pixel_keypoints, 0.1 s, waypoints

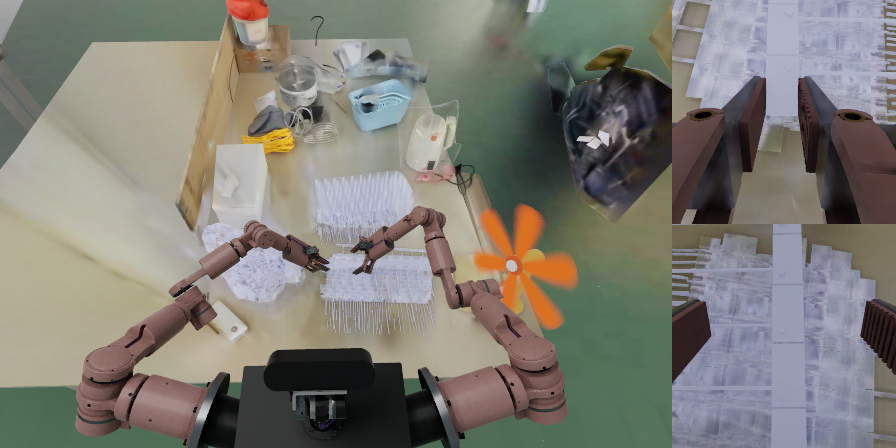R 62 138 1324, -57 50 65, -7 -82 57, 80. L -39 149 1330, 64 40 66, 7 82 -57, 18. Camera 1267, 0 -57 -82

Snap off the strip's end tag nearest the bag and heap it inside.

R539533499518577496516537501 L466544499489567503489557497
